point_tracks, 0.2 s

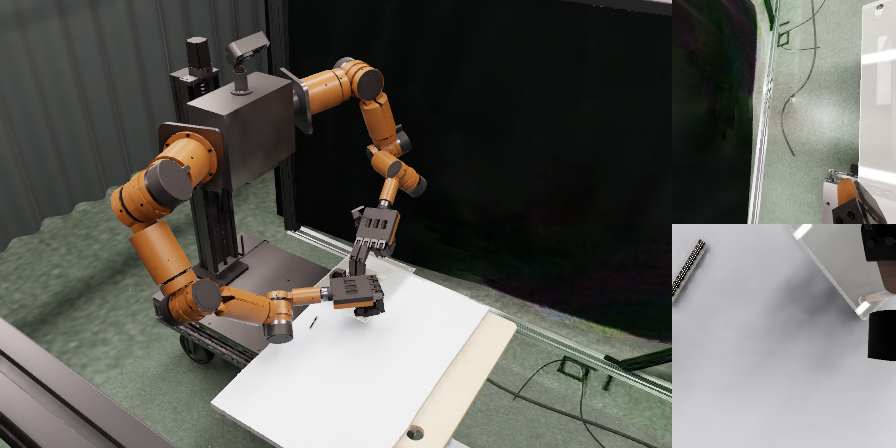R 107 277 1926, 16 75 64, -87 -20 46, 0, tips -91 -88 132, -86 -94 126, -43 -76 101, -37 -90 43, -19 -109 34. L 130 106 2182, 16 53 83, 25 79 -55, 151, tips -95 46 167, -185 204 101, -161 228 98, -37 91 43, -18 109 35. Camera 1351, 0 -83 -56
0: (364.7, 285.3, 1.849)
1: (372.5, 311.9, 1.922)
2: (366.9, 310.2, 1.931)
3: (-0.091, -0.088, 0.132)
4: (-0.086, -0.094, 0.126)
5: (-0.043, -0.076, 0.101)
6: (-0.037, -0.090, 0.043)
7: (-0.019, -0.109, 0.034)
10: (368.1, 236.4, 2.082)
11: (378.9, 273.2, 2.135)
12: (365.3, 234.3, 2.229)
13: (-0.095, 0.046, 0.167)
14: (-0.185, 0.204, 0.101)
15: (-0.161, 0.228, 0.098)
16: (-0.037, 0.091, 0.043)
17: (-0.018, 0.109, 0.035)

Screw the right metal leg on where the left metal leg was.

0: (363.7, 285.2, 1.851)
1: (371.9, 312.2, 1.922)
2: (366.8, 310.0, 1.933)
7: (-0.019, -0.110, 0.034)
10: (368.2, 236.4, 2.082)
11: (378.9, 273.2, 2.135)
12: (365.4, 234.3, 2.229)
13: (-0.094, 0.046, 0.167)
14: (-0.184, 0.204, 0.101)
15: (-0.160, 0.228, 0.099)
